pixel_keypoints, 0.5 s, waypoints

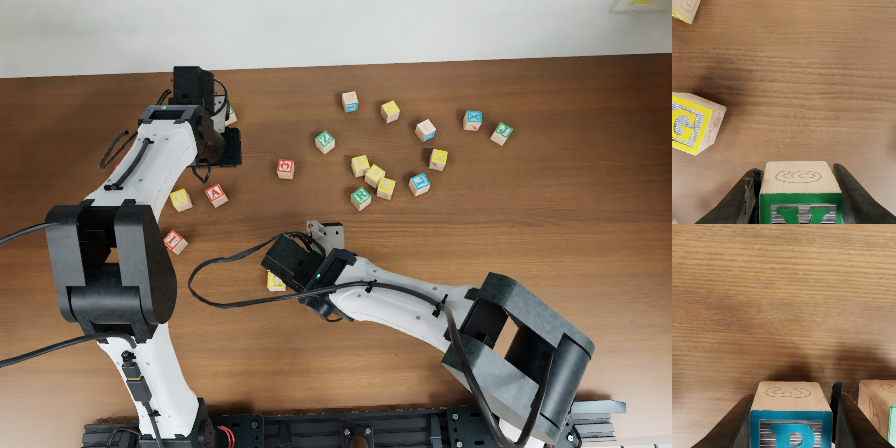R -10 97 786, -1 3 100, 100 -7 1, 29. L -214 -134 828, -1 0 100, 100 -6 1, 29. Camera 793, -1 -36 -93

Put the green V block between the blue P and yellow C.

R495588501484579501505577501 L392416419418432431398433431
